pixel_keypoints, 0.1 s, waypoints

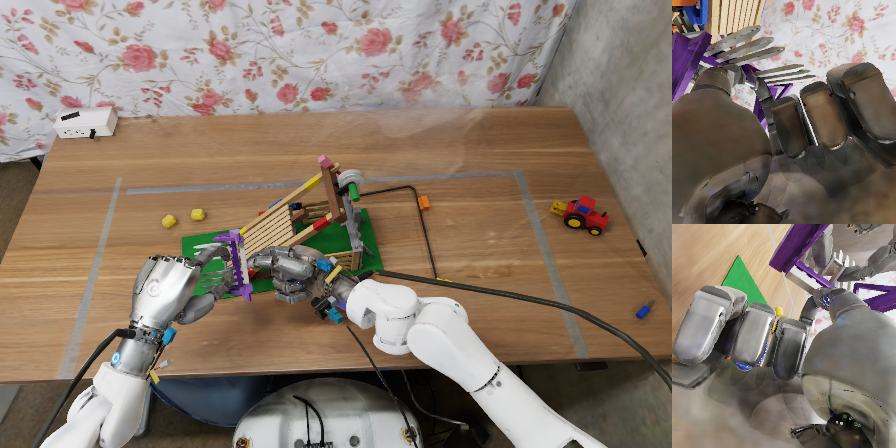R -157 65 806, -100 -1 -7, 7 1 -100, 0, tips -35 -162 231, -36 -165 233, -19 -148 138, 2 -149 134, 22 -157 126. L -189 73 789, 40 -22 89, -19 -97 -15, 15, tips -68 157 223, -69 181 225, -35 155 127, -17 158 124, 2 165 116. Camera 896, 0 -56 -83

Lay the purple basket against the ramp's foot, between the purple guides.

R476554498410553498408553498t500501500i500500500m500500500r500500500l500500500 L345597500392554502394570499t500500500i500500500
